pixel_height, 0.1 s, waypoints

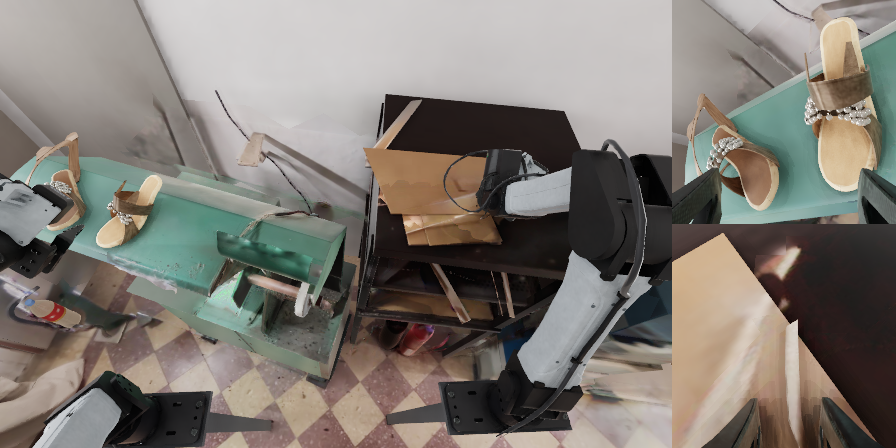R 446 600 486, 63 59 51, 63 1 -78, 30. L -441 408 279, -2 51 86, 73 60 -34, 68. Camera 934, 1 83 55, 100 -2 0

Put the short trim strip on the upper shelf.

R508198331498500500501 L054217527501500501501
